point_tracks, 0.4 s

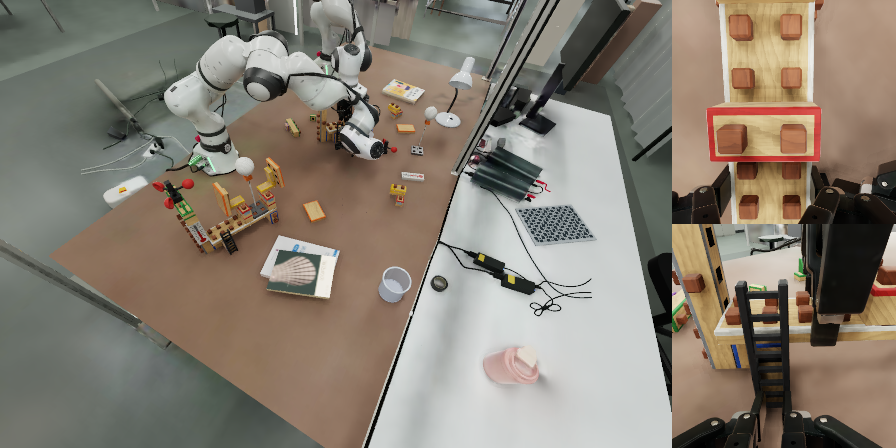R 27 -408 1342, -38 -36 85, 91 -30 28, 19. L 38 -501 1361, -7 61 79, 40 75 -54, 64. Camera 860, 6 -60 -80
0: (351.5, 145.3, 1.240)
1: (337.7, 143.6, 1.336)
2: (344.8, 142.0, 1.347)
10: (345.7, 103.1, 1.266)
11: (347.0, 130.4, 1.338)
12: (340.1, 121.4, 1.384)

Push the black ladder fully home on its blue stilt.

0: (349.3, 143.0, 1.263)
1: (334.6, 141.3, 1.356)
2: (341.2, 139.5, 1.368)
10: (349.1, 100.5, 1.245)
11: (349.0, 126.7, 1.323)
12: (345.2, 122.3, 1.349)
